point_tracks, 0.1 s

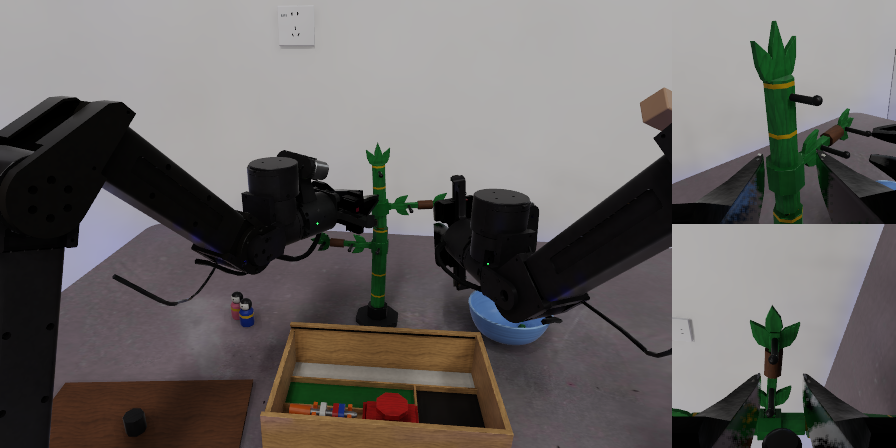R 159 -10 717, -18 -35 92, 10 92 37, 26. L 46 -41 720, 73 -27 63, 68 25 -68, 31. Camera 478, 0 -93 -38
0: (472.9, 247.9, 0.606)
1: (437.5, 203.9, 0.709)
2: (438.2, 231.1, 0.725)
10: (306.3, 217.8, 0.645)
11: (377.4, 201.7, 0.703)
12: (353.6, 194.6, 0.738)

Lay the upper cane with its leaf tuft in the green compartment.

0: (468.2, 244.7, 0.616)
1: (433.8, 198.6, 0.715)
2: (432.6, 225.7, 0.733)
10: (307.7, 216.7, 0.646)
11: (377.5, 198.2, 0.705)
12: (352.9, 191.9, 0.740)
